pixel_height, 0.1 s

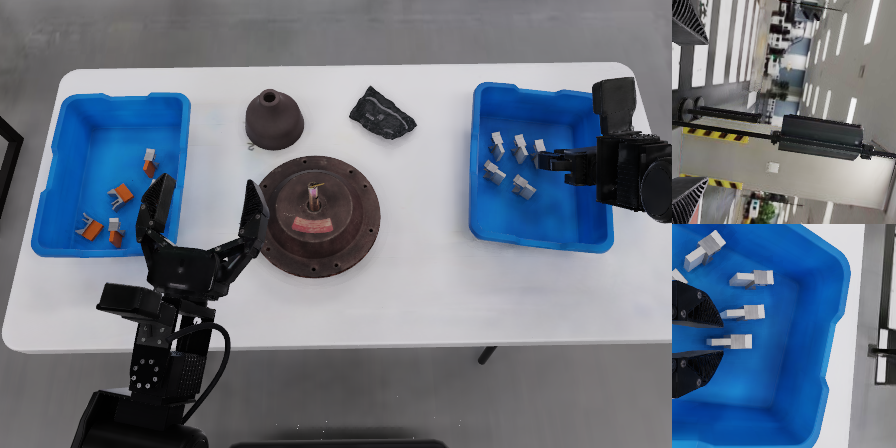R 389 795 454, -7 82 57, 99 0 13, 21. L -151 549 300, 13 -13 98, 98 -15 -15, 104. Camera 864, 0 93 38, 100 0 0

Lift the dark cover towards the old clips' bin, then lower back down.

R553150106501500500501
